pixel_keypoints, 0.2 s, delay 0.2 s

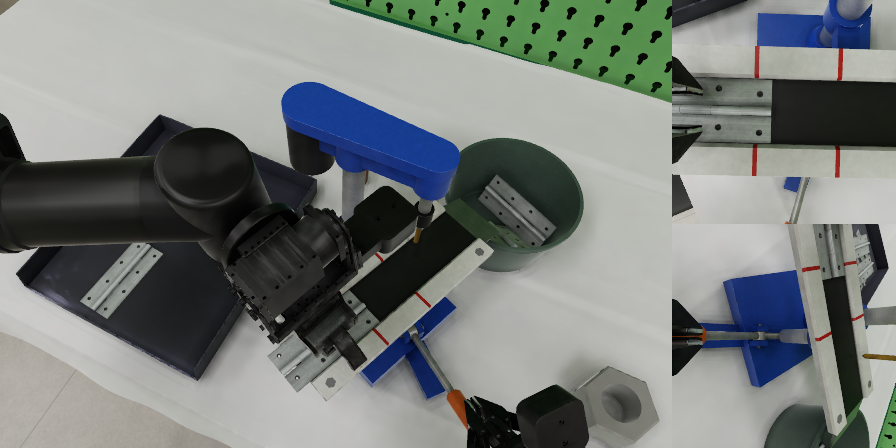R 164 221 627, -30 -27 91, 92 -34 21, 0. L -16 126 618, 9 45 89, 66 64 -39, 22. Camera 772, 0 -52 -86

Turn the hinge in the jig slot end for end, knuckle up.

R706876500 L485602526501686514475643517
